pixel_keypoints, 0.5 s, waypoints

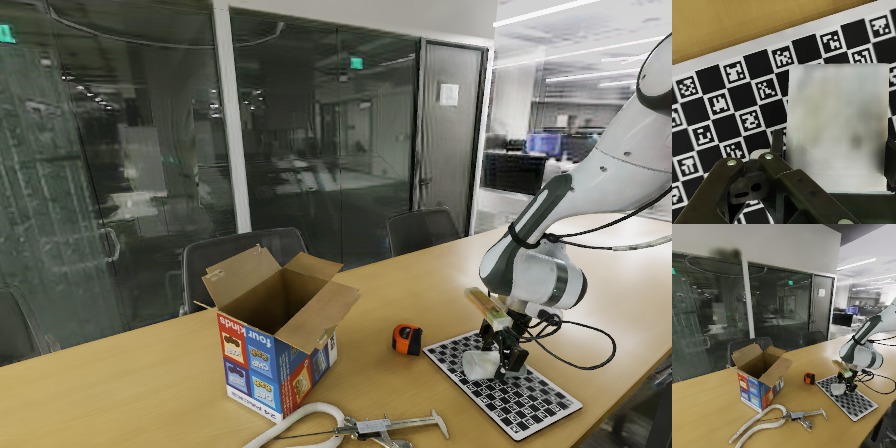R 376 347 793, -23 94 26, -8 -28 96, 67. Camera 608, -3 -95 -30

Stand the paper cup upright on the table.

R667650507656729513640694503
